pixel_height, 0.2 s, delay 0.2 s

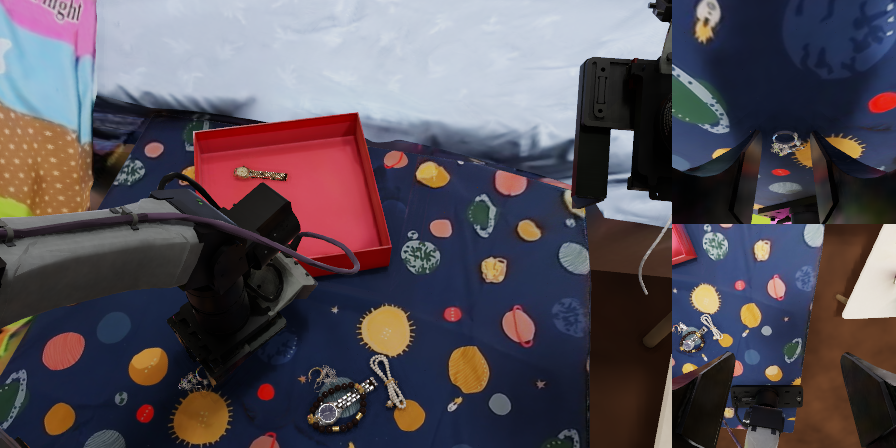R 244 402 294, 6 87 49, 99 -1 -12, 87. L -148 696 263, 0 100 0, 66 0 -75, 40. Camera 708, 0 83 55, 100 0 0

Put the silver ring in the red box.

R637196306 L211364011499500500475
